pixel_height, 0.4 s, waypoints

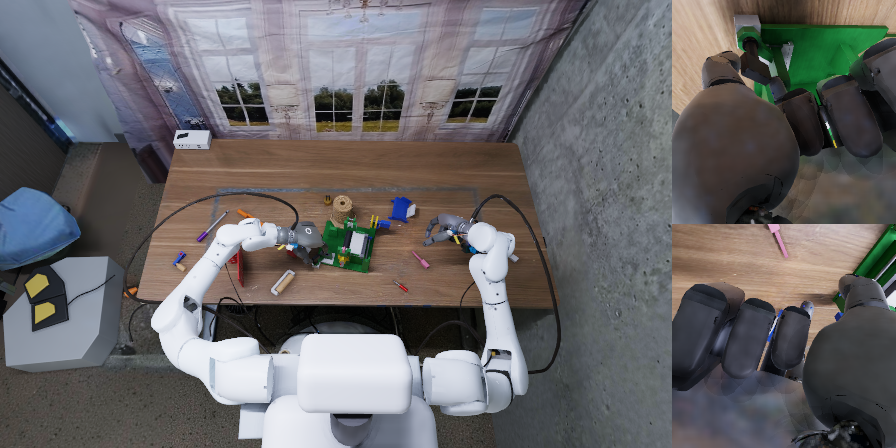R 306 1154 577, -39 90 -21, -38 -37 -85, 31, tips -66 -140 233, -63 -180 234, -26 -135 139, -12 -144 129, 5 -151 122. L -58 1265 567, 1 100 0, 76 0 65, 35, tips -71 146 219, -70 190 219, -32 147 125, -13 153 117, 9 153 118. Camera 1335, 1 88 48, 100 -1 0

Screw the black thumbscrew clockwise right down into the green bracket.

R428240181500500500499t500500500i500499500r500500500 L315255085501457500502t500501500
